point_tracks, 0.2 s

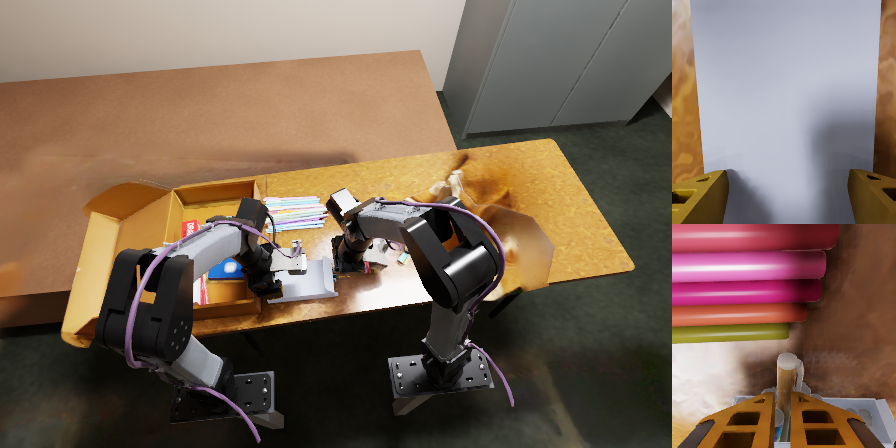R 11 112 912, -26 55 79, 15 83 -53, 4. L -136 130 883, 34 48 81, 9 84 -54, 60. Camera 854, -2 -53 -85
0: (354.8, 244.6, 0.817)
1: (339.7, 264.9, 0.918)
2: (341.2, 273.6, 0.905)
10: (253.6, 257.8, 0.786)
11: (279.5, 293.7, 0.861)
12: (279.3, 263.2, 0.904)

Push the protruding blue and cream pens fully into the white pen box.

0: (358.9, 250.5, 0.811)
1: (344.4, 271.0, 0.912)
2: (346.4, 279.7, 0.899)
10: (253.2, 259.1, 0.787)
11: (278.7, 295.2, 0.863)
12: (278.4, 264.5, 0.906)
